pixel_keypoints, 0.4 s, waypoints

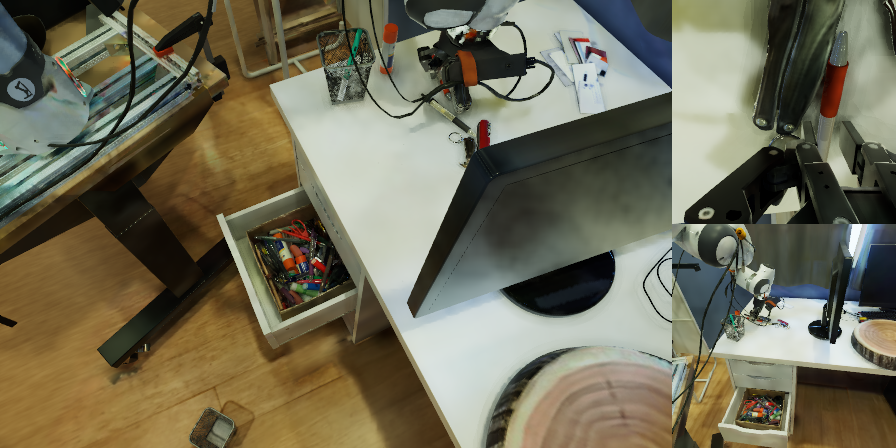R 216 -318 894, -6 12 99, -98 17 -8, 25. Camera 662, 0 -46 -89

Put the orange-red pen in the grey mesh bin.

R622226502612272501594276502
